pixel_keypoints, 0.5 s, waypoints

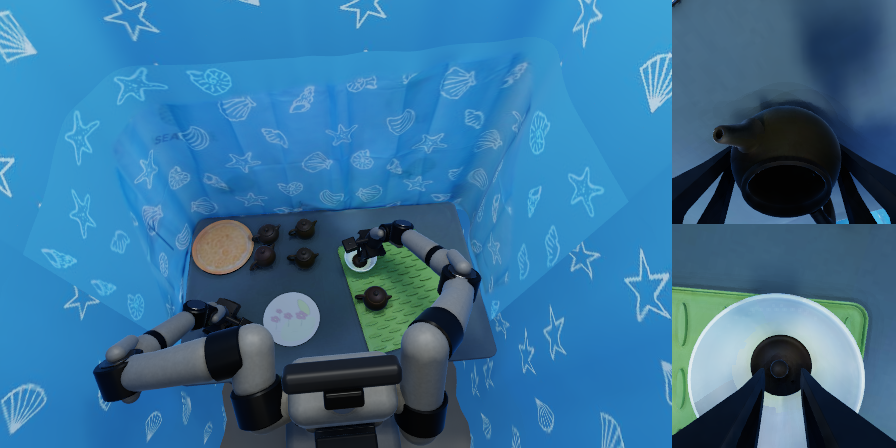R 90 111 1345, -34 58 74, -35 -81 47, 27. L -353 326 1256, 1 52 86, -39 79 -47, 74. Camera 1268, -2 -51 -86

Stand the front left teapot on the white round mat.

R533508462518548460513526465 L389621467392657471405622468
